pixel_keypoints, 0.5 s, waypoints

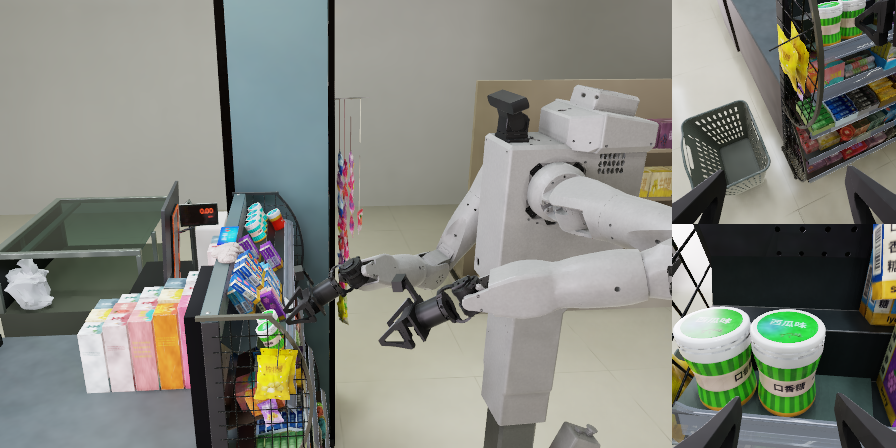R -126 244 1585, -84 54 2, -17 -31 94, 57. L 116 238 1302, -77 44 46, 34 -32 88, 73. Base. Camera 846, 0 -94 -34

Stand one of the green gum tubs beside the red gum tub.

R492602497456650494453628499 L598630500557645502546678498 B500500501
